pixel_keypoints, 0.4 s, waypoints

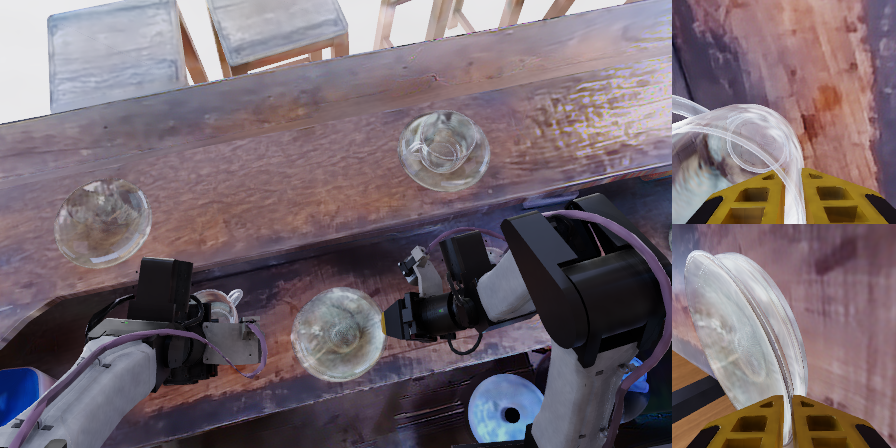R 83 160 895, -70 29 66, 71 18 68, 3. L -180 170 820, 15 18 97, 6 98 -19, 7. Camera 940, 0 -36 -93

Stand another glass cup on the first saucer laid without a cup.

R618620423543641425551643423 L331697336367696365357677363
